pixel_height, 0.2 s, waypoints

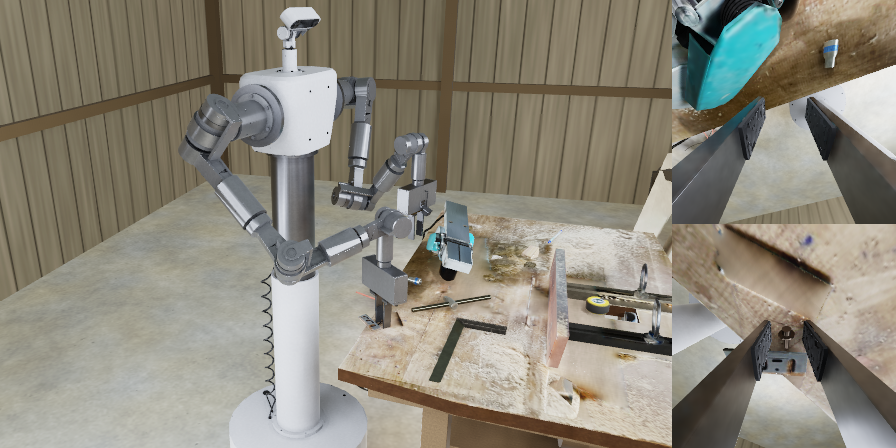R 135 863 1554, 0 100 0, 49 0 -87, 30. L 268 738 1926, 0 100 -1, -66 -1 -75, 39. Base. Head 0 46. Camera 875, 0 34 94, 100 0 0

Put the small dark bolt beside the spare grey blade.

R383320015500500501499 L415234137500500500501 B500500500 E500499
